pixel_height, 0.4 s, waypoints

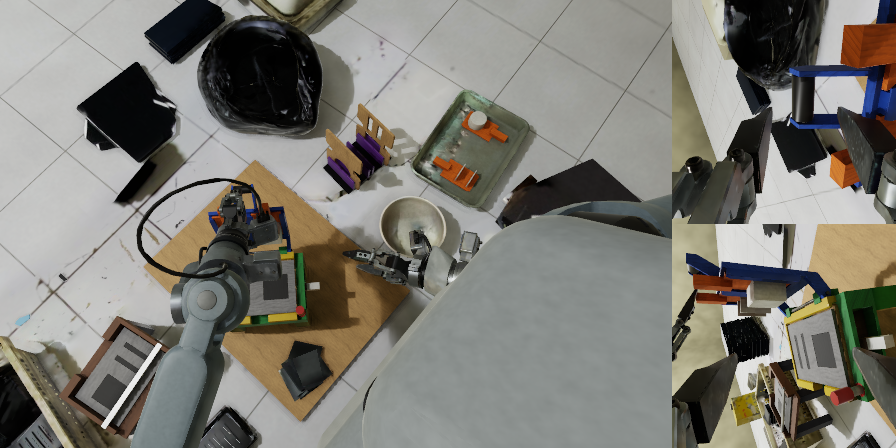R 35 897 219, -87 40 27, 39 91 -12, 78. L -189 832 329, -6 61 79, 5 79 -61, 42. Camera 1200, 0 95 31, 100 0 0

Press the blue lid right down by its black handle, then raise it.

R353260303500500500501 L242191347499500501501
